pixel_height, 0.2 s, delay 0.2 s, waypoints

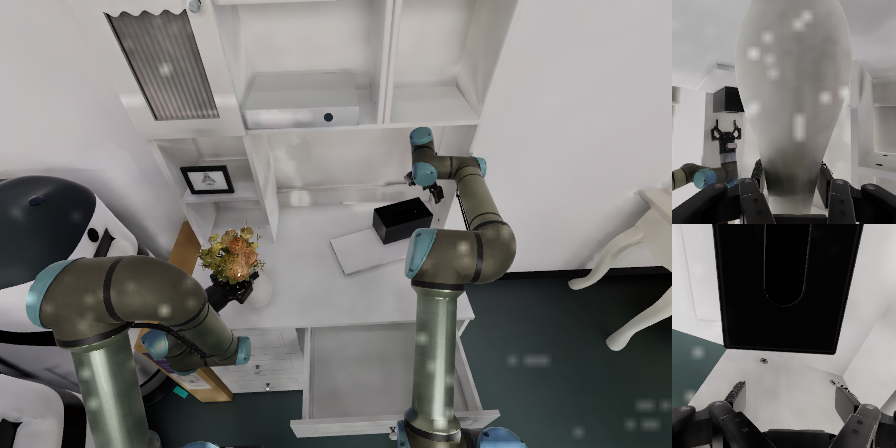R 365 838 953, 32 94 12, -36 0 93, 84. L -289 792 563, 58 12 80, -81 0 59, 50. Camera 988, -2 72 69, 100 2 0

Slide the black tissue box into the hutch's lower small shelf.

R432203111500499500500 L249271196500500500460
